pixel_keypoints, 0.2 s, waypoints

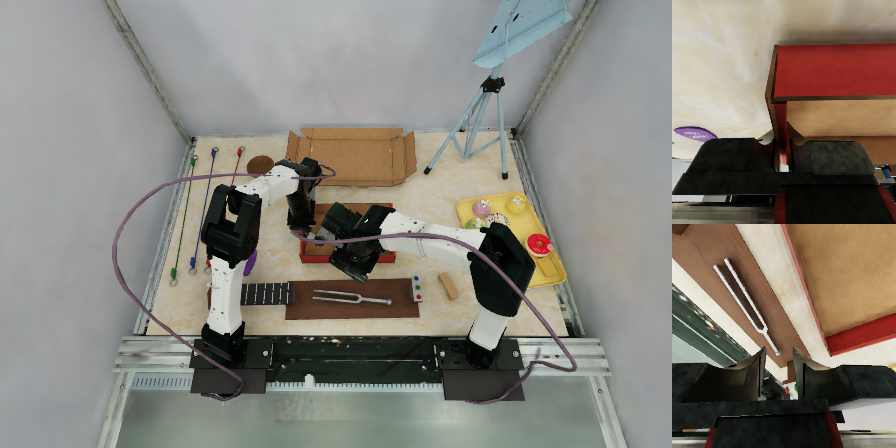R 66 126 920, -15 41 90, 51 -75 43, 40. L -94 42 1067, 7 55 84, 100 -1 -7, 8. Camera 960, -4 -50 -87

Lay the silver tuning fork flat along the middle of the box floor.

R535560488517601483524565490 L462488499470522500464522499
